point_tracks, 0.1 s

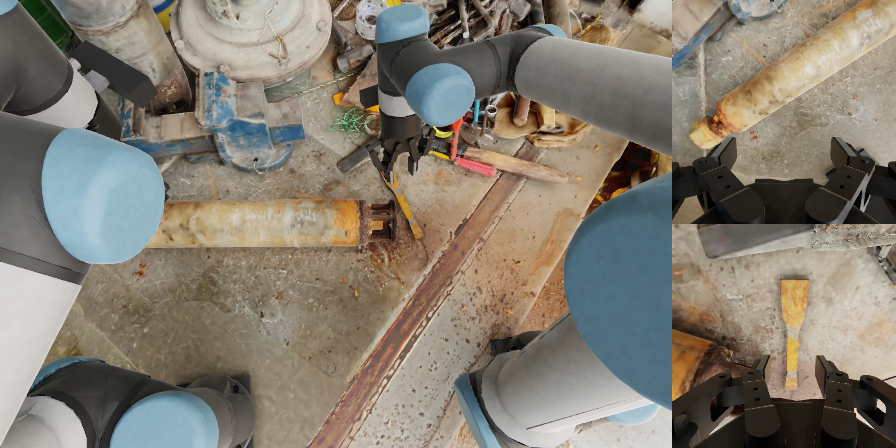R 131 -108 762, 13 62 77, 93 -35 13, 41. L -274 -58 516, -1 36 93, 84 51 -19, 85. Camera 767, -1 -35 -94
0: (401.0, 121.3, 0.669)
1: (387.1, 175.8, 0.758)
2: (414.4, 165.8, 0.766)
10: (82.0, 130.0, 0.404)
11: (165.3, 200.8, 0.506)
12: (108.6, 163.4, 0.526)

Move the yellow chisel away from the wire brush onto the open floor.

0: (400.7, 130.1, 0.687)
1: (388.8, 181.9, 0.776)
2: (412.5, 173.1, 0.783)
10: (82.1, 130.2, 0.404)
11: (165.3, 200.9, 0.507)
12: (108.6, 163.5, 0.526)
